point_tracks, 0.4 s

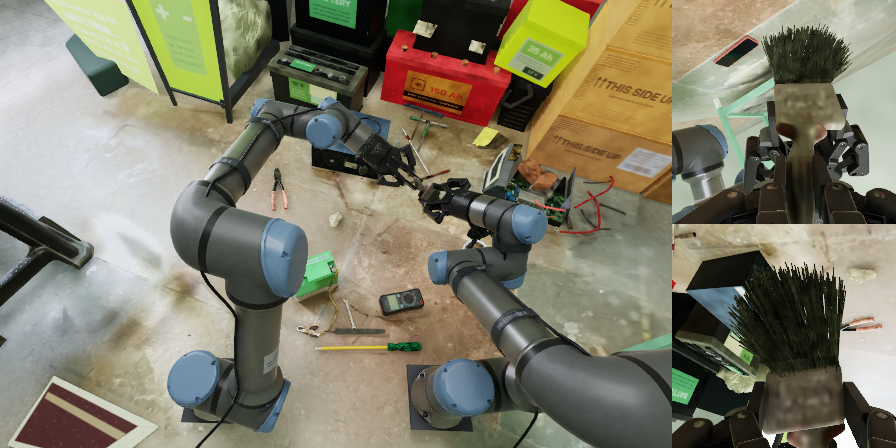R 259 -84 997, -49 -28 83, -65 75 -13, 53. L 213 -110 960, 79 61 11, 61 -79 3, 19. Camera 1166, 3 -52 -85
0: (462.1, 204.1, 0.898)
1: (436.7, 184.3, 1.002)
2: (420.5, 203.6, 0.992)
10: (380.7, 155.2, 0.946)
11: (419.6, 177.4, 0.960)
12: (410.8, 189.0, 0.959)

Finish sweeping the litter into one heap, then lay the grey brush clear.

0: (462.1, 204.1, 0.898)
1: (440.2, 180.2, 1.003)
2: (417.1, 207.7, 0.990)
10: (380.7, 155.2, 0.947)
11: (417.4, 180.4, 0.960)
12: (412.9, 186.2, 0.959)
